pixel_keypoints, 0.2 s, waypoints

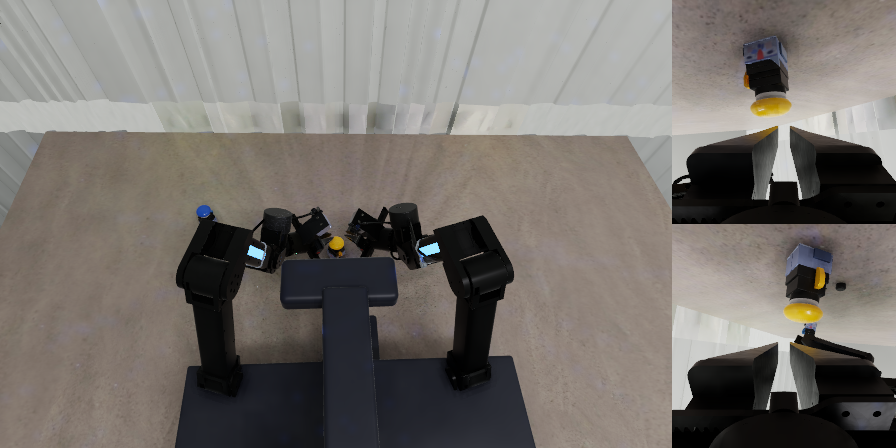R 35 28 1078, -77 -9 64, -41 82 -39, 10. L -20 36 1088, 72 -11 68, -48 -79 39, 10. Camera 1023, -1 -55 -84

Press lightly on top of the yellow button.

R550525507513514504510524507 L456529499491515496495525499
